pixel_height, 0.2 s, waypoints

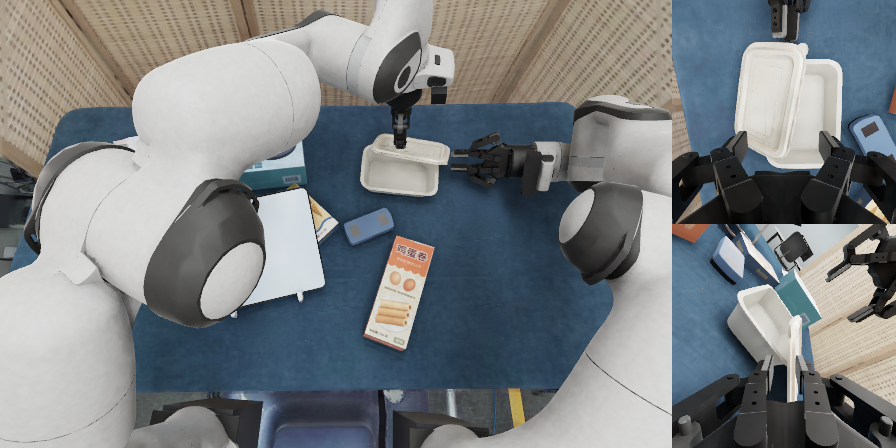R 290 763 477, -96 22 15, -9 -81 59, 24. L 141 671 498, 15 99 -2, -12 0 -99, 70. Camera 826, 0 92 38, 100 0 0

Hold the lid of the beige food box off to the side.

R455159064500503500500 L402129155500500500501
